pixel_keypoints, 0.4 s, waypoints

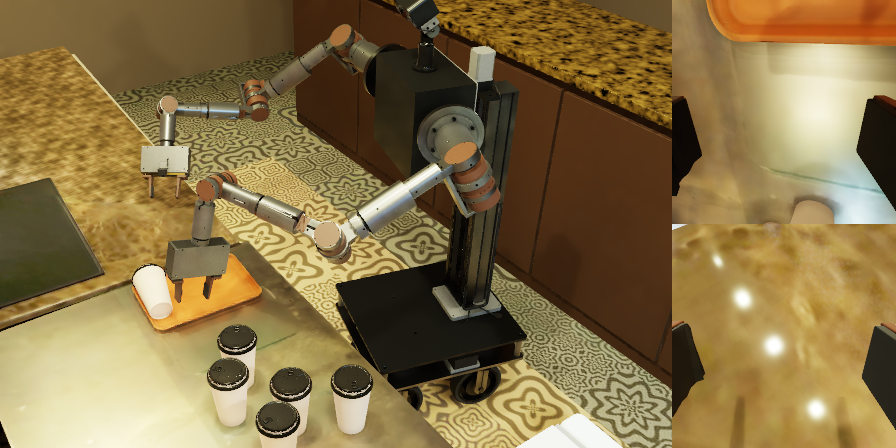R -524 -93 2338, -1 98 -18, -100 -1 0, 72. L -357 175 1905, -20 90 39, 82 -6 56, 68. Base. Camera 1338, 0 -83 -56

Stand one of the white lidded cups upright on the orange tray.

R332398500346455500313455500 L364541500373602499342608501 B515488480
